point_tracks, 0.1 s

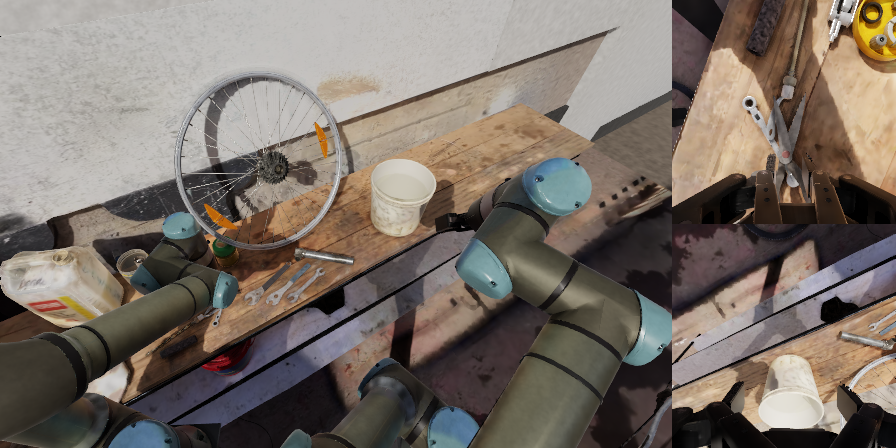R 277 9 722, -2 18 98, -100 4 -3, 87. L -370 202 1007, -2 64 77, -79 -48 38, 29. Camera 980, 1 -63 -77
0: (487.9, 216.7, 0.604)
1: (485.9, 226.9, 0.724)
2: (437.8, 229.0, 0.721)
10: (204.1, 269.0, 0.915)
11: (210.4, 285.5, 1.016)
12: (220.8, 294.2, 0.998)

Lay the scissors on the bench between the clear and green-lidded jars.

0: (487.9, 216.6, 0.604)
1: (485.9, 226.9, 0.724)
2: (437.8, 229.0, 0.721)
10: (206.4, 275.2, 0.933)
11: (211.3, 289.8, 1.037)
12: (223.8, 300.5, 1.014)
